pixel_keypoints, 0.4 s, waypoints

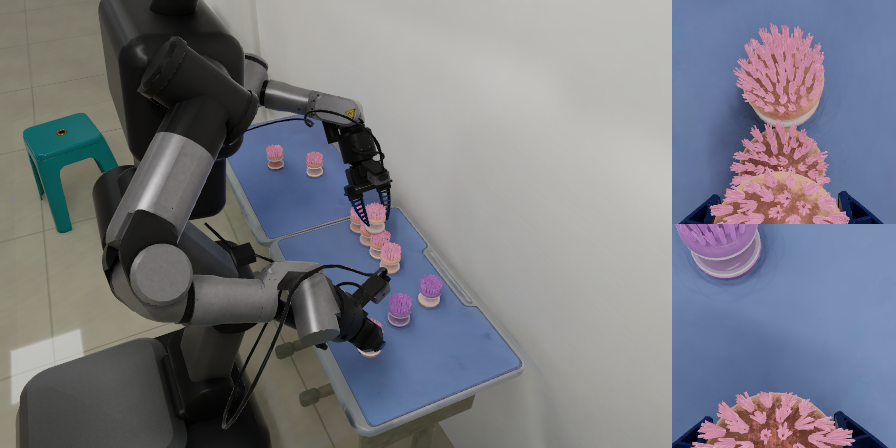R 72 230 1101, 41 35 84, 70 47 -53, 50. L 102 -15 1369, 26 95 16, -90 30 -33, 50. Camera 997, 0 -75 -66

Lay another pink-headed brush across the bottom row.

R518622527526627523548647533 L527418499522494496554478502
